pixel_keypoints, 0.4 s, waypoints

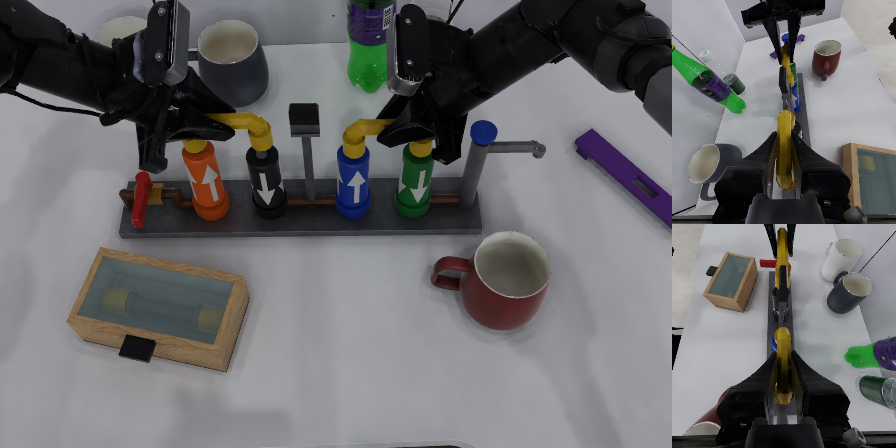R 57 -100 703, -62 36 70, 0 -89 46, 16. L -118 -105 695, 73 21 65, 1 95 -33, 16. Camera 719, -2 -50 -86

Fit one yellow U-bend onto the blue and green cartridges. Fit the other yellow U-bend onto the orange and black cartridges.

R641276514554375518554350508 L282306526387381526388354520
